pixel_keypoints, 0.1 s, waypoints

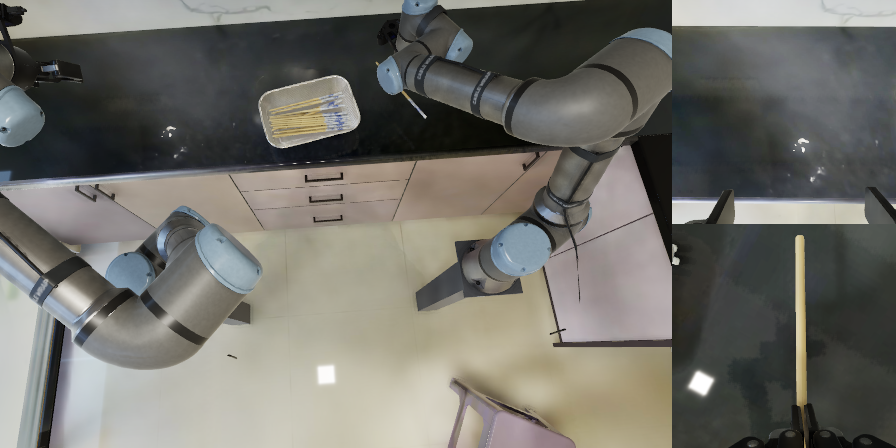R 194 -412 1171, 1 31 95, 82 -54 17, 5. L -566 -295 798, -3 -21 98, 100 -9 1, 87. Camera 1095, -1 -30 -95

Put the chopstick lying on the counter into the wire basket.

R539242460534289464536283464
